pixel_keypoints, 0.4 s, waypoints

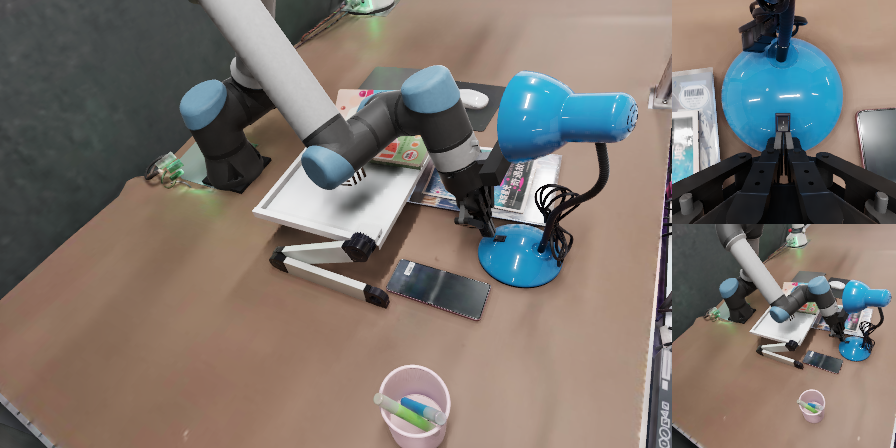R 274 6 730, 49 72 49, -53 69 -49, 1. Camera 634, -19 -67 -72

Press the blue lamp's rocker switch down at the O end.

R630431503653503500650512504
